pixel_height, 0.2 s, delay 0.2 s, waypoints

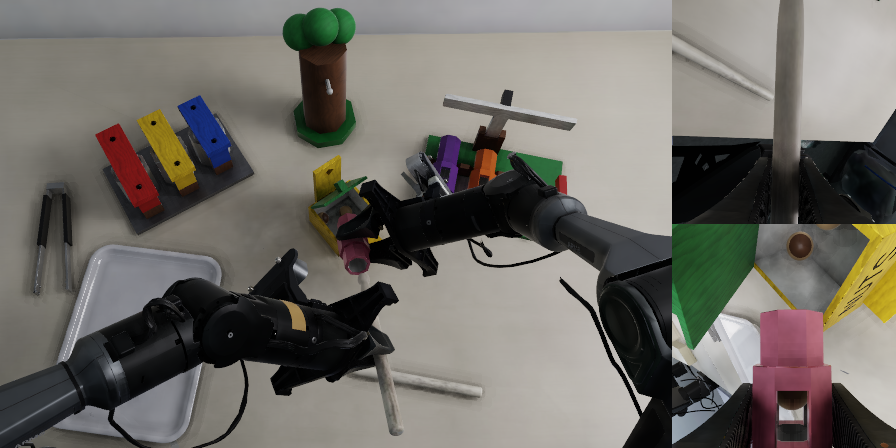R 27 760 320, -80 60 3, 55 75 -38, 38. L 40 659 154, 66 75 7, 66 -62 43, 14. Camera 856, 0 91 41, 100 0 0

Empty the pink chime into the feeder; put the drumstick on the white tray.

R357241096500499500490 L372347192499498501486
